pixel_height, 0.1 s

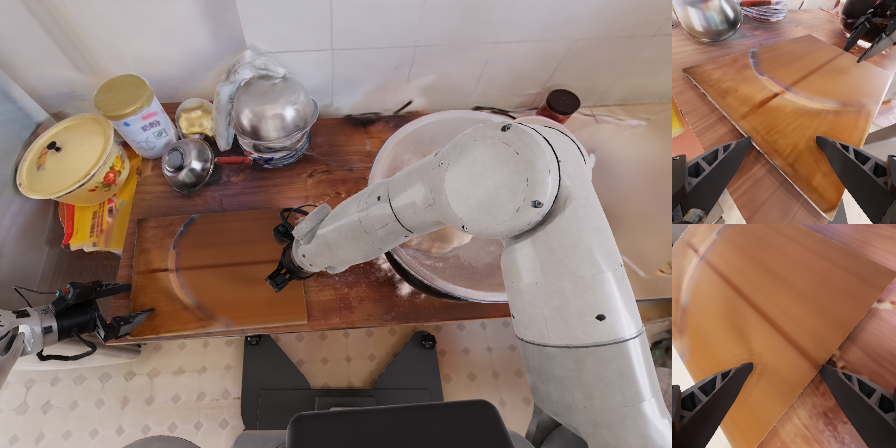R -107 759 237, -40 91 7, 64 22 74, 82. L -437 760 173, 55 71 44, 74 -17 -65, 82. Camera 784, 0 90 43, 100 0 0

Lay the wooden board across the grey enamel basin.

R279273042499498506500 L140299035501504497499
